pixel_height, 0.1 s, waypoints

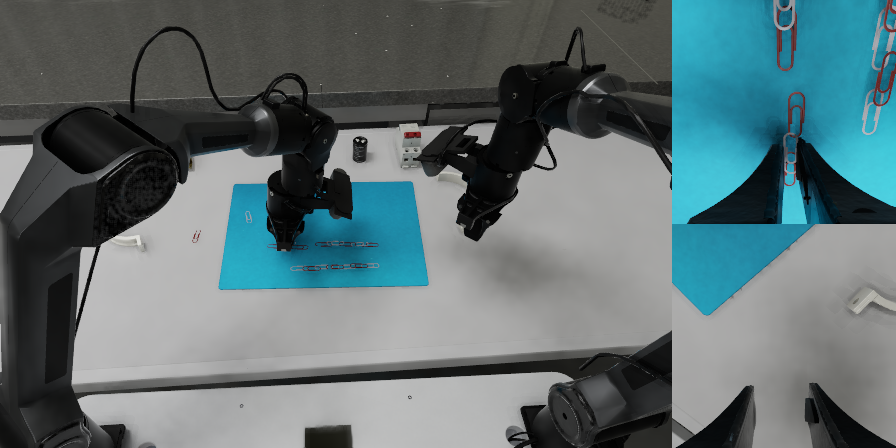R 200 497 417, 0 100 -3, 63 2 78, 26. L -82 573 453, -12 99 -1, 2 -1 -100, 9. Camera 596, 0 76 64, 100 0 0

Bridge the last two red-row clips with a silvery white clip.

R478225100500501500501 L286239021501500499491
